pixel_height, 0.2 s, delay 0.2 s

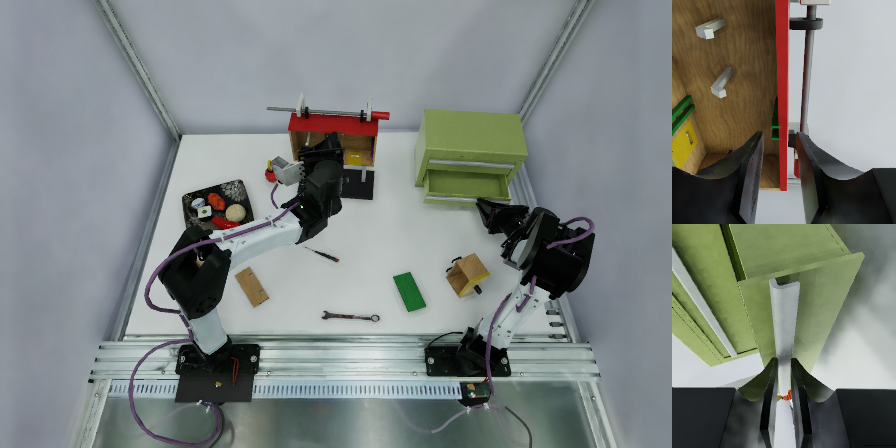R 413 877 592, -15 30 94, -3 95 -31, 12. L -20 648 620, -16 3 99, 0 -100 3, 29. Camera 951, -1 86 51, 100 1 0

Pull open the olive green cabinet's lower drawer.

R483211072495498501488 L331141302500500500499
